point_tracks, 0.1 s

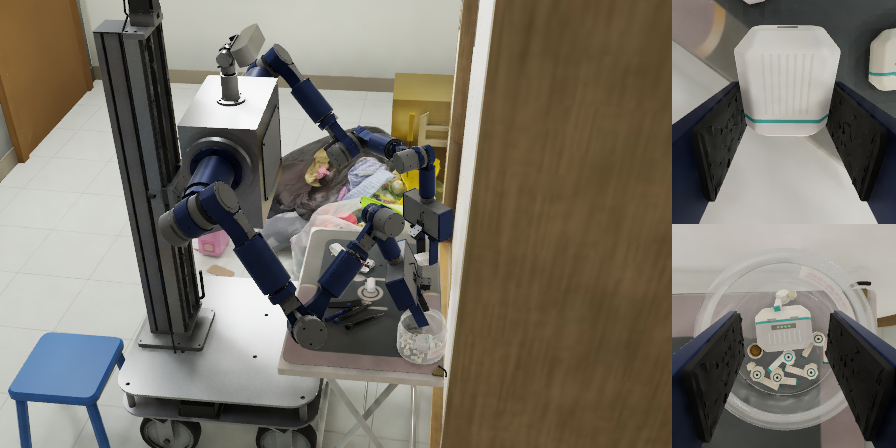R 206 216 1756, 41 78 48, -11 56 -82, 43. L 249 86 2008, 6 86 51, -54 -40 74, 44. Camera 1279, 0 -83 -56
0: (404.0, 277.3, 1.699)
1: (422.6, 306.0, 1.782)
2: (422.2, 323.7, 1.730)
10: (427.2, 217.8, 1.946)
11: (420.0, 250.7, 2.031)
12: (434.8, 260.8, 1.984)

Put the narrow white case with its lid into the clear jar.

0: (402.7, 270.9, 1.692)
1: (419.7, 297.4, 1.782)
2: (419.5, 316.2, 1.733)
10: (425.4, 214.9, 1.932)
11: (420.7, 253.6, 1.992)
12: (426.1, 256.3, 1.979)
